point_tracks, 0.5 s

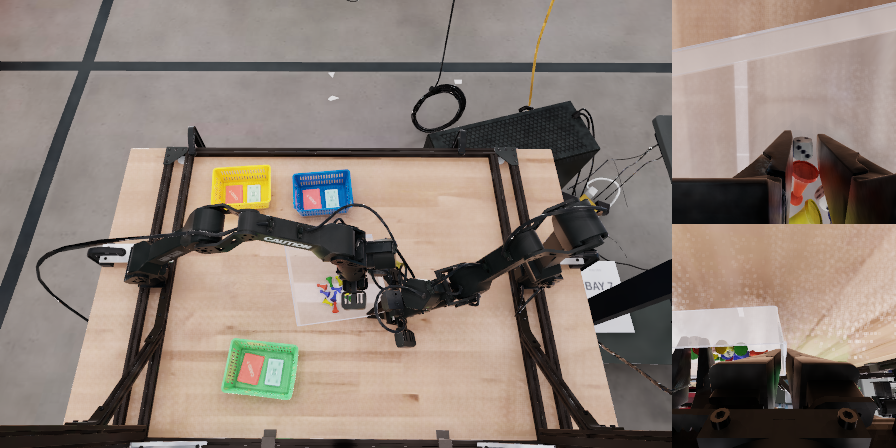R 85 214 1004, -76 37 53, 13 89 -43, 2. L 55 139 1055, 20 41 89, 0 91 -42, 9. Camera 1036, -1 -41 -91
0: (416.2, 301.2, 0.940)
1: (371.3, 310.4, 1.009)
2: (372.9, 319.8, 0.999)
10: (349.9, 264.3, 0.948)
11: (358.3, 285.8, 1.049)
12: (358.0, 274.4, 1.061)

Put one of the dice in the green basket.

0: (416.1, 301.1, 0.940)
1: (371.4, 310.8, 1.008)
2: (372.8, 319.2, 1.000)
10: (347.8, 260.7, 0.927)
11: (356.6, 281.2, 1.030)
12: (356.4, 273.3, 1.038)
